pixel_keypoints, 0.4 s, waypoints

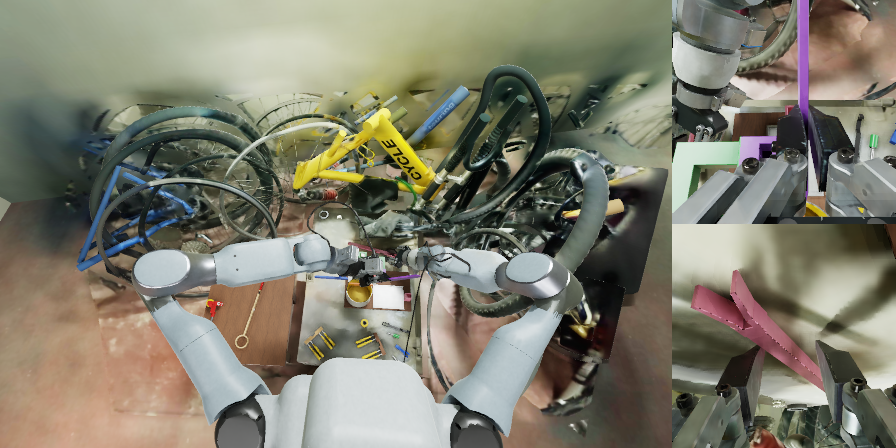R 200 122 1253, -51 -2 86, -61 71 -35, 36. L 168 176 980, 78 33 53, -7 89 -45, 5. Camera 1187, -1 -46 -89

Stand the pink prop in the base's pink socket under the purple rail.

R571551502551542497546556499 L525569500553586502553579498
